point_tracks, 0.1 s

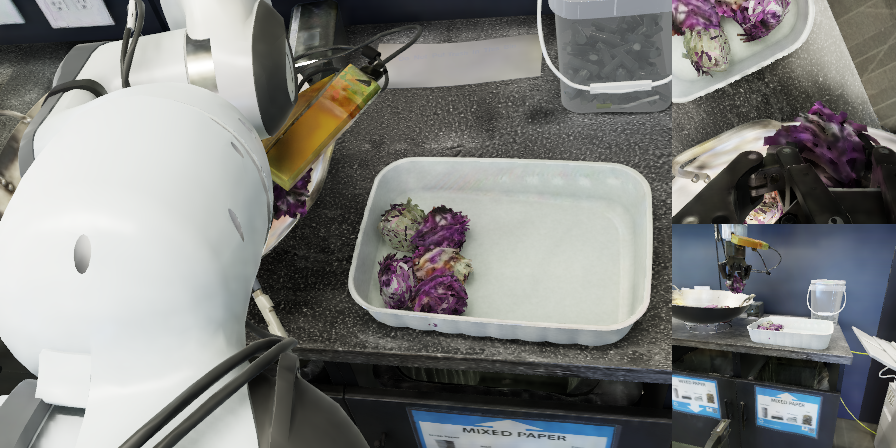R -58 -32 885, 15 55 82, -62 70 -35, 41. Camera 873, -21 -59 -78
0: (259.7, 126.6, 0.786)
1: (301.7, 177.5, 0.895)
2: (266.5, 214.9, 0.874)

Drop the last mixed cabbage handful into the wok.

0: (183.2, 141.3, 0.808)
1: (223.6, 199.0, 0.911)
2: (209.2, 209.9, 0.906)
